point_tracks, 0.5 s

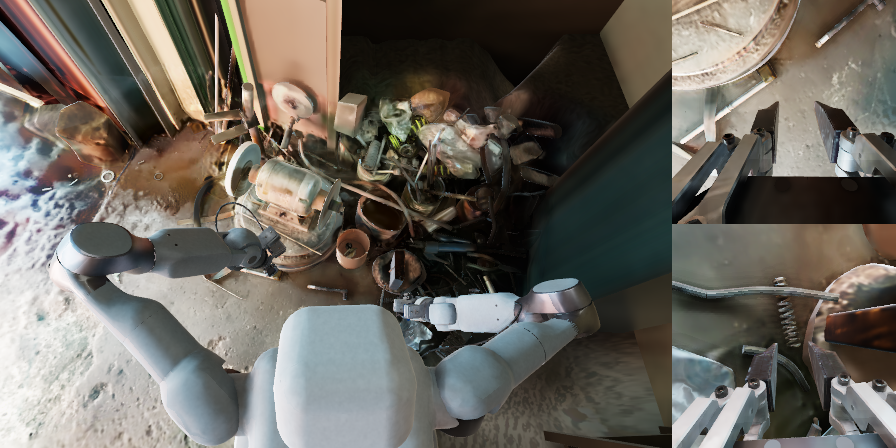R 229 281 1434, -30 6 95, 2 -100 7, 26. L -204 143 1278, 11 29 95, 67 69 -29, 29. Camera 1503, 2 -40 -92
0: (415.8, 306.3, 1.320)
1: (399.4, 308.3, 1.432)
2: (399.6, 295.3, 1.436)
10: (261.9, 261.1, 1.164)
11: (277.5, 274.0, 1.271)
12: (268.0, 262.9, 1.285)

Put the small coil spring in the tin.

0: (414.5, 305.4, 1.342)
1: (398.4, 307.9, 1.454)
2: (397.3, 295.0, 1.456)
10: (261.9, 261.1, 1.164)
11: (277.6, 274.0, 1.271)
12: (267.9, 262.8, 1.285)
